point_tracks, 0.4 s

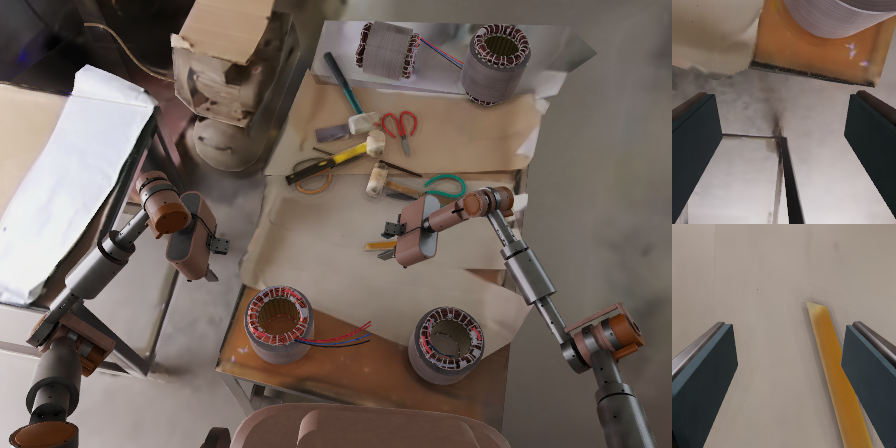R 116 50 1371, -53 31 79, 17 -88 45, 48. L -249 81 1207, 17 50 85, -7 87 -49, 56. Camera 1329, 2 -45 -89
0: (418.9, 230.4, 1.276)
1: (384.0, 258.9, 1.356)
2: (387.9, 232.8, 1.387)
10: (192.1, 235.4, 1.104)
11: (210.9, 280.5, 1.188)
12: (217.2, 247.1, 1.225)

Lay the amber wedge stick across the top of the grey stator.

0: (426.6, 223.6, 1.301)
1: (392.8, 251.7, 1.383)
2: (396.5, 227.0, 1.412)
10: (192.1, 235.4, 1.104)
11: (210.8, 280.5, 1.188)
12: (217.2, 247.0, 1.225)
